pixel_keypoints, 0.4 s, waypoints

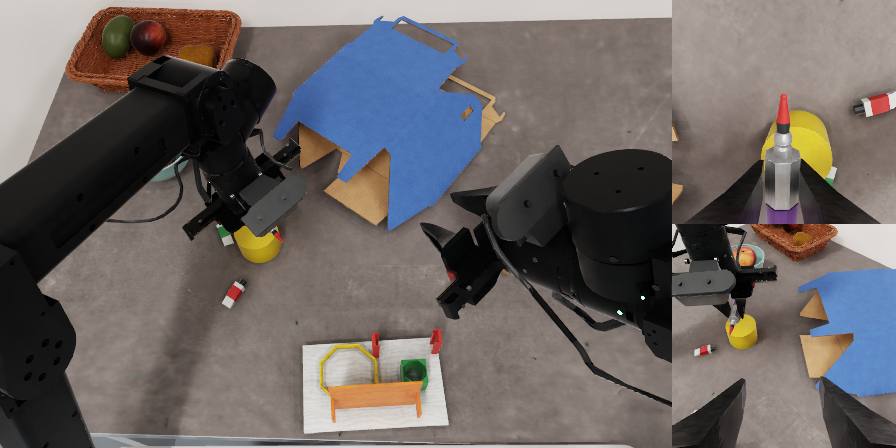R 105 -7 493, -56 -26 79, 72 -62 31, 42. L -101 -10 700, 16 44 88, -76 63 -18, 19. Camera 710, -5 -50 -87

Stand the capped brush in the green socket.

R721546495586515494626458493 L403416477443492479447466481
